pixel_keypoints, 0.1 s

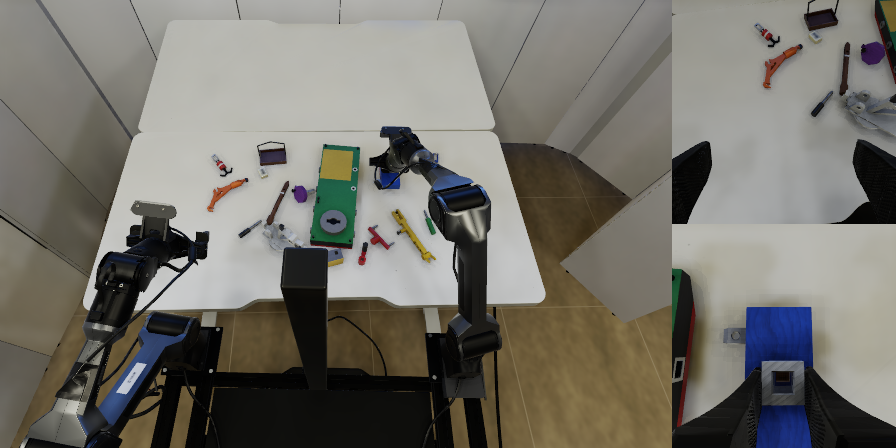R 164 -169 1142, -1 5 100, 100 2 1, 26. L -328 21 821, 1 -25 97, 99 12 2, 100. Camera 968, 2 -50 -87

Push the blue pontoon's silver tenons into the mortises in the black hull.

R551416478541427481552429480 L347491565397484553347469562
